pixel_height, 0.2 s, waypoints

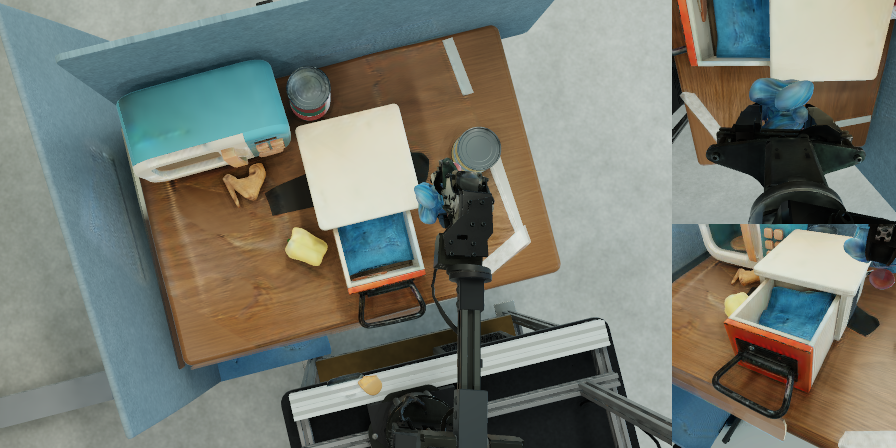R 140 905 79, -10 98 19, -25 -20 95, 39. Camera 1071, 0 100 5, 100 0 0

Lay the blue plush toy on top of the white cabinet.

R397178170498522501461
